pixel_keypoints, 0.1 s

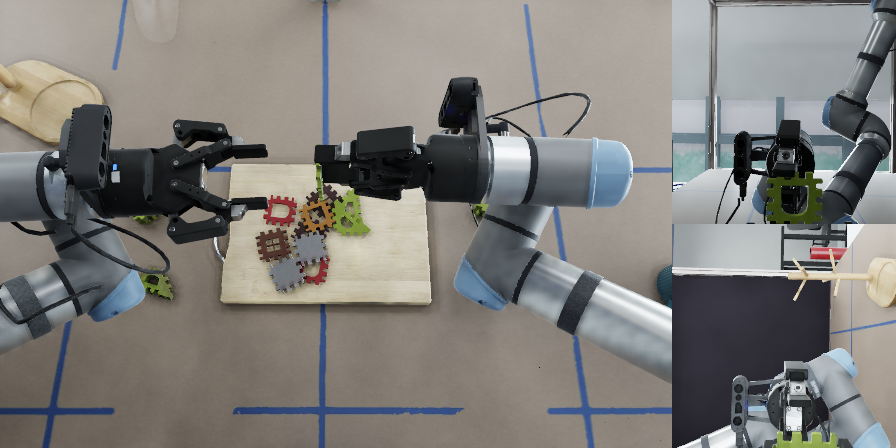R -13 -66 574, -100 -4 2, 1 33 94, 47. L -83 -52 569, 100 -5 4, 6 94 -35, 61. Camera 815, 1 -35 -94

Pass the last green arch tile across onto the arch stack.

R600418494492390503493424482 L319438501429484496428379499
